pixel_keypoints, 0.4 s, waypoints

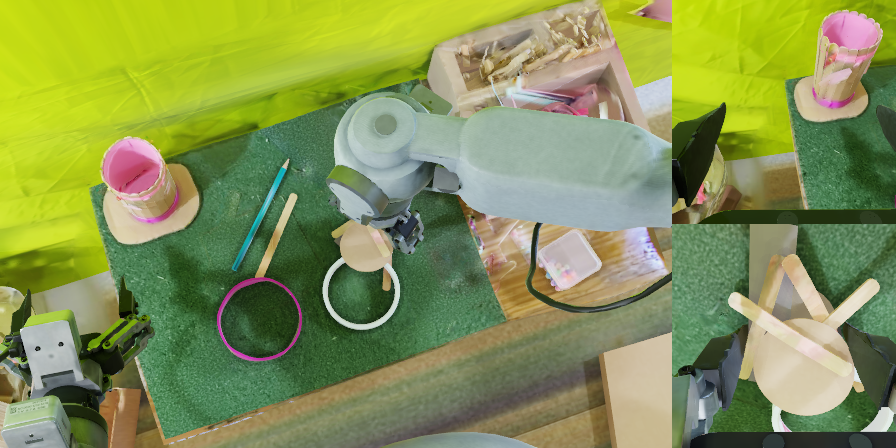R 46 7 1112, 0 26 97, 83 55 -15, 61. L -264 63 945, -16 -66 74, 98 -18 6, 92. Camera 1087, 0 -26 -97

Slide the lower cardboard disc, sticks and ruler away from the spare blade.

R543469502516488501562533503
